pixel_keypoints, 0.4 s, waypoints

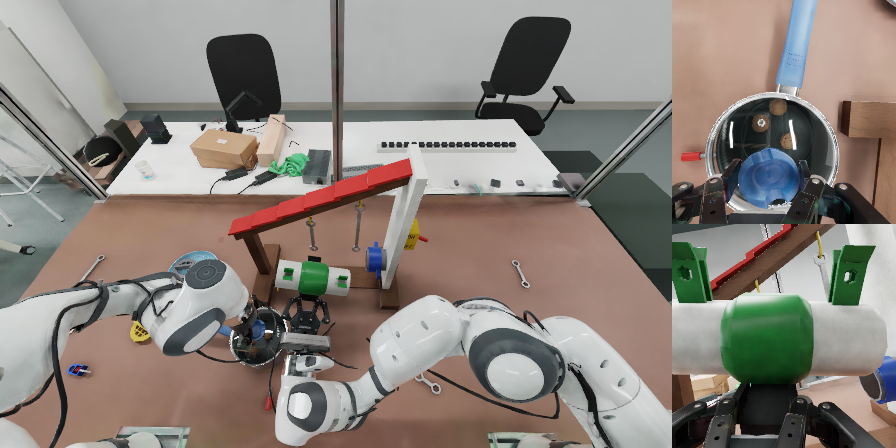R -78 196 774, 7 -86 50, 98 17 14, 40. L -237 309 758, 1 62 78, -1 -78 62, 60. Camera 930, 0 -63 -78

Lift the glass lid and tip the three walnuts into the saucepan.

R469662500470597504477599497 L408634508421646490418667524
